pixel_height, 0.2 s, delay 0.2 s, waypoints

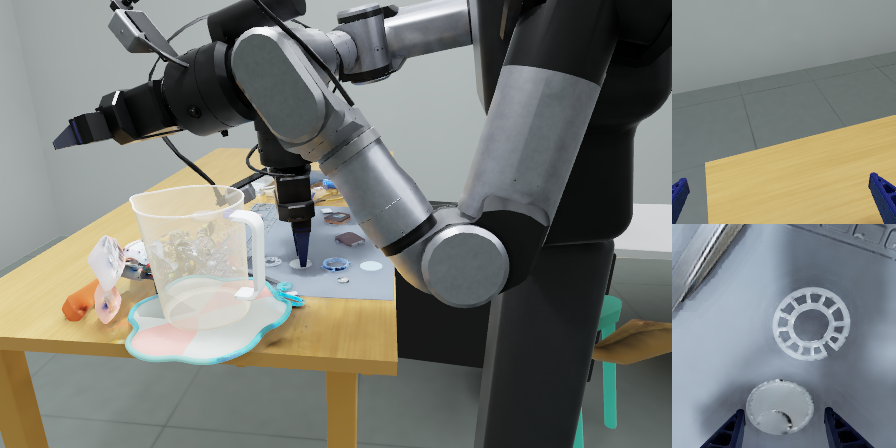R -60 329 748, 0 100 0, -19 0 98, 46. L -297 106 611, -90 27 34, 36 2 93, 103. Camera 346, 0 34 94, 100 0 0

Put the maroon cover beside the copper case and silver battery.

R312235047501489501499
